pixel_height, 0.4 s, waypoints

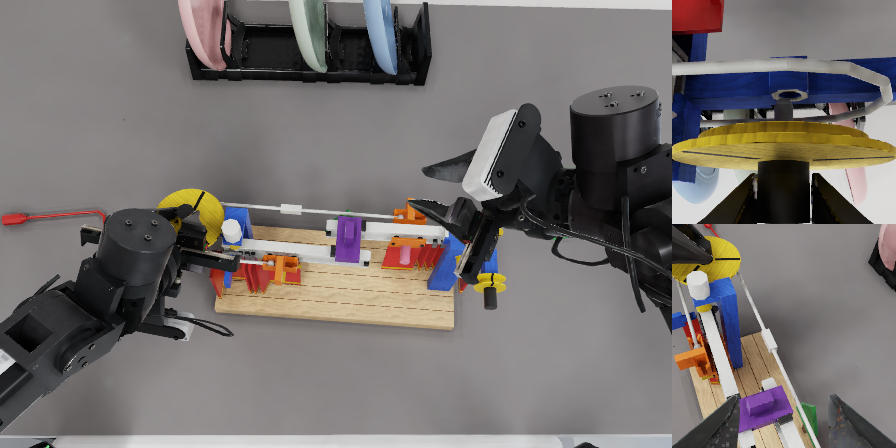R 113 519 279, -72 57 39, 44 -4 90, 36. L -148 655 310, 16 60 78, -98 1 20, 20. Camera 853, 4 91 42, 100 -4 0

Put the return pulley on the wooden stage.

R428189334500500500499 L185215194501500500480
